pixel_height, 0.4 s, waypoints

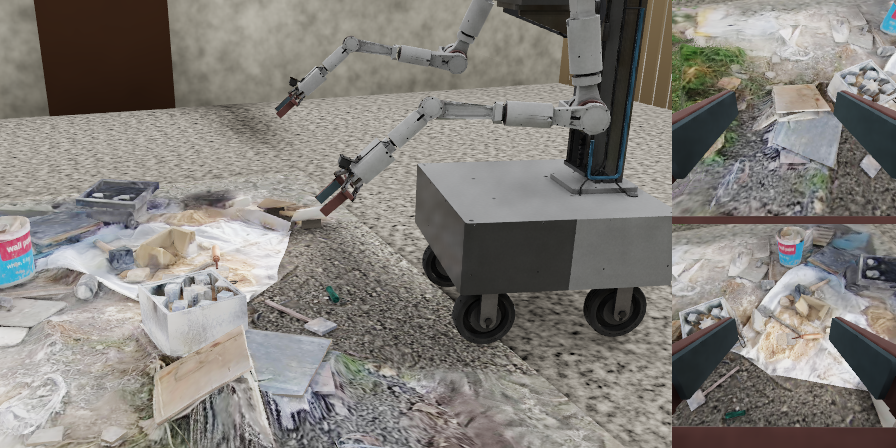R -185 453 2259, -74 67 -10, -12 2 99, 78. L -34 498 1468, -74 66 -10, -13 1 99, 78. Base. Camera 995, 0 34 94, 100 0 0

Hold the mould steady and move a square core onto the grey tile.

L320207497500500500500 B519506483
